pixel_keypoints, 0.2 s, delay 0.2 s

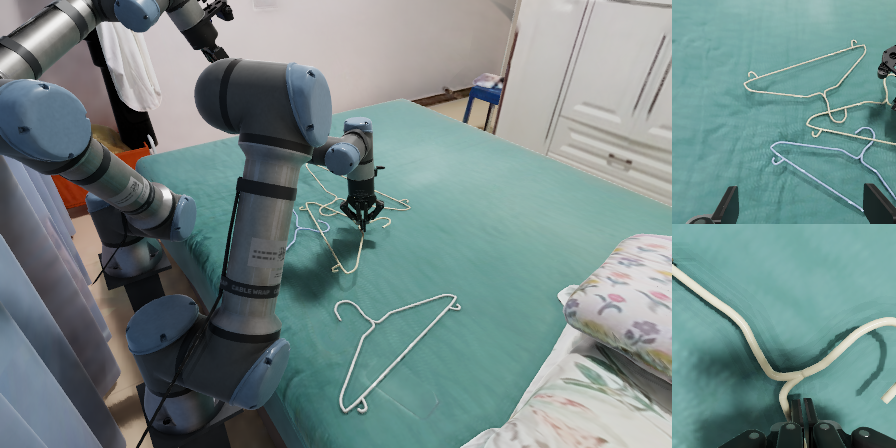R 81 10 1235, 8 86 51, 99 -1 -14, 5. L -280 -391 1121, 39 58 72, 54 49 -69, 88. Camera 745, 0 -82 -57

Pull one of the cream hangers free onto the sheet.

R526438483536485495541482497
